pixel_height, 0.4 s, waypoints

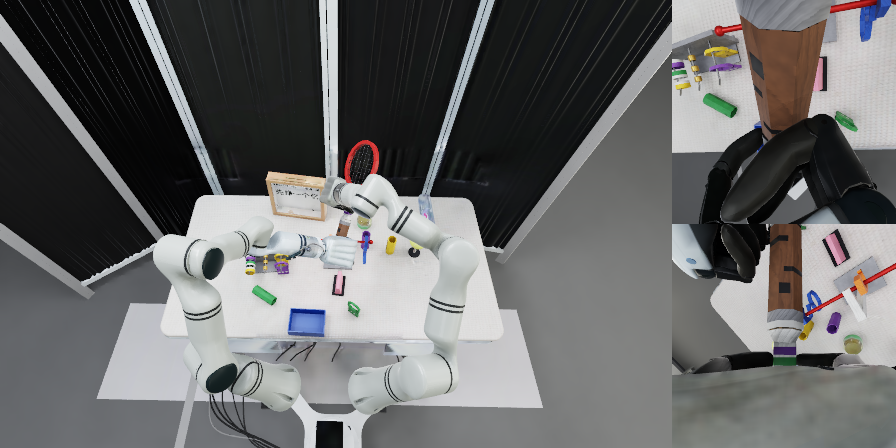R 31 856 633, 40 90 -15, -68 40 61, 19, tips -15 98 106, -32 117 133, -29 87 77, -41 86 60, -60 81 54. L -8 951 531, -22 95 21, 96 25 -15, 33, tips 17 93 114, 42 120 139, 36 84 80, 49 85 63, 64 81 53. Camera 1255, 0 83 56, 100 1 0

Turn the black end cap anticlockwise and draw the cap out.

R349210399502495505481t500500501i500499500 L335257305491521476467l500500500
